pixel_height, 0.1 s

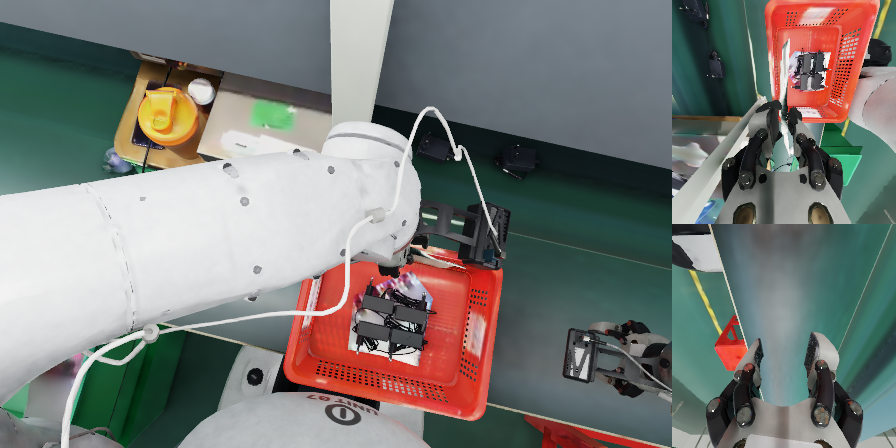R 423 724 -76, -14 99 4, 22 0 97, 59. L 93 578 72, 31 95 -7, -22 0 -98, 9. Camera 897, 0 98 18, 100 0 0

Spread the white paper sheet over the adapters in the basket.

R599352173500500500501 L428259314500501500491
